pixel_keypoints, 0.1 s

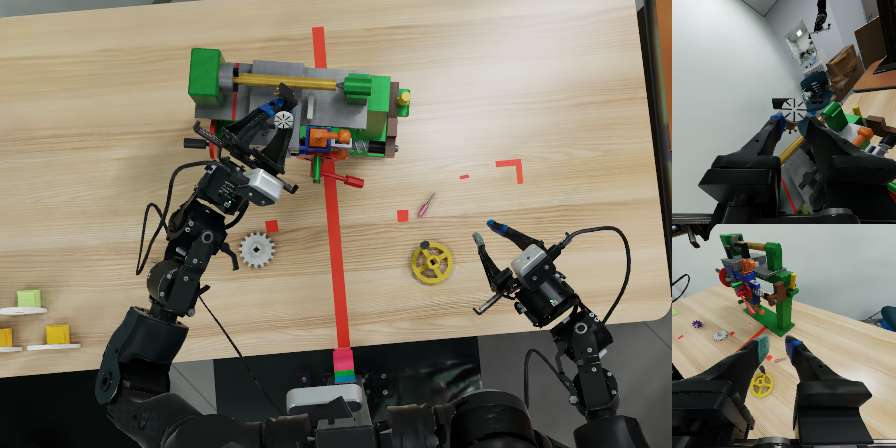R 208 9 1250, -61 -72 32, 78 -63 7, 19. L -66 -149 1138, 59 -80 -10, 71 46 53, 14. Camera 1470, 0 -8 -100

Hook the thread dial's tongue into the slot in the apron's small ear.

R705604500635523500658495500 L415450510475347508464334515
